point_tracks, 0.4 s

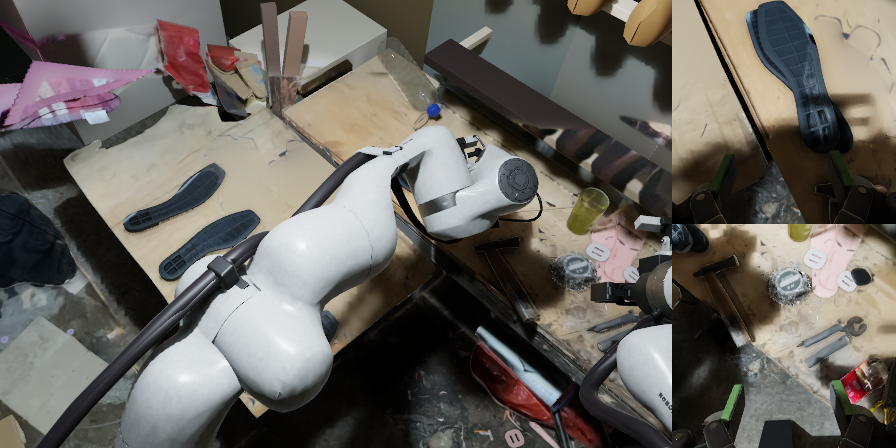R 475 122 978, 3 17 99, 100 9 -5, 74. L 233 -38 1212, -11 8 99, 95 -28 13, 77. Camera 1206, 0 -49 -87
0: (661.1, 294.3, 0.860)
1: (595.2, 295.4, 0.980)
2: (653.2, 300.6, 0.976)
10: (469.5, 198.2, 1.093)
11: (471.7, 198.7, 1.219)
12: (428.0, 212.0, 1.206)

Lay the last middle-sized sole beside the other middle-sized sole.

0: (660.9, 294.1, 0.860)
1: (595.2, 295.4, 0.980)
2: (653.1, 300.5, 0.976)
10: (493.1, 201.4, 1.123)
11: (489.3, 198.3, 1.249)
12: (448.8, 215.9, 1.233)
